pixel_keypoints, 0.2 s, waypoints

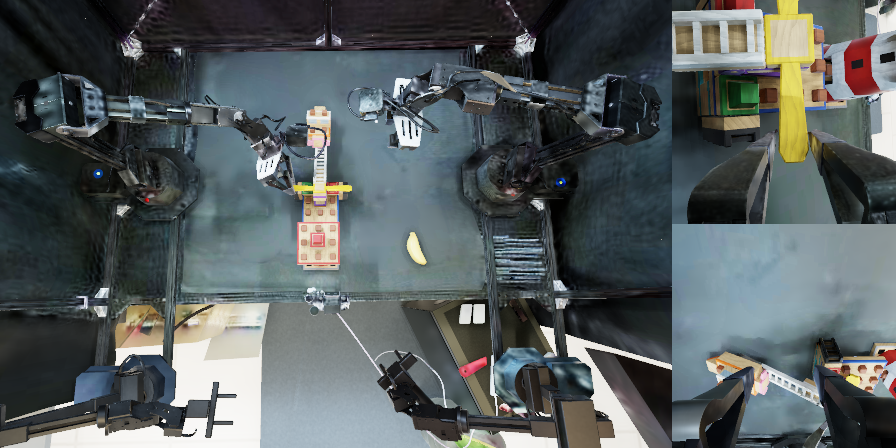R 124 -210 881, -28 20 94, 1 98 -20, 49. L -109 -91 939, 49 62 61, 0 70 -71, 20. Camera 1035, 1 -19 -98

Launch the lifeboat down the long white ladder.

R557311507535334508537377500 L426390502455454495456433508
